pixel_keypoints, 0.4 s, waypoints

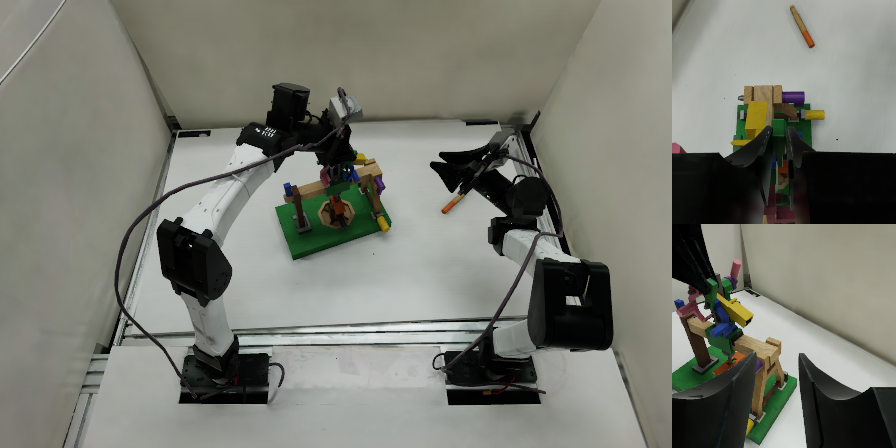R 230 -141 856, -75 -64 14, 64 -66 39, 33. L 34 -161 874, 85 -6 52, 35 81 -47, 11. Camera 964, -3 -53 -85

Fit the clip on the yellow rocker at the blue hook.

R647455499596416498611392501 L467392507516400509513392503
